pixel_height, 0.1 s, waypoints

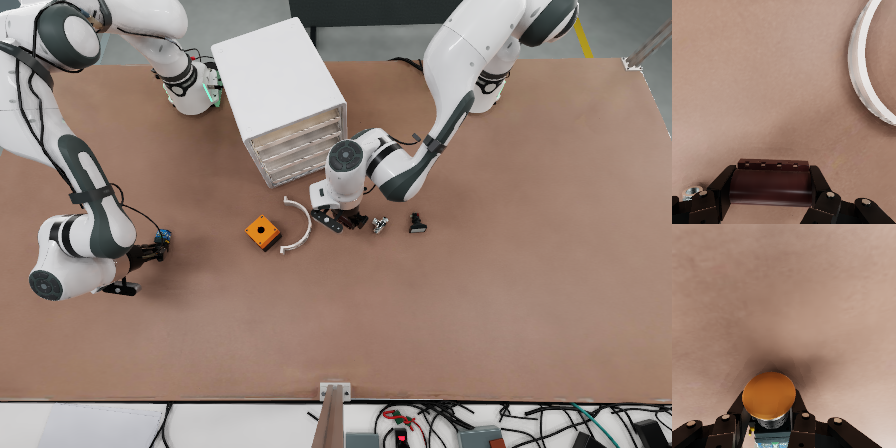R -571 913 251, 7 89 45, -99 0 14, 36. L 12 873 327, 0 100 -1, -81 1 58, 63. Camera 933, -2 94 34, 100 2 0

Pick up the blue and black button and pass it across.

R158247024500500501464 L343227019502500499459
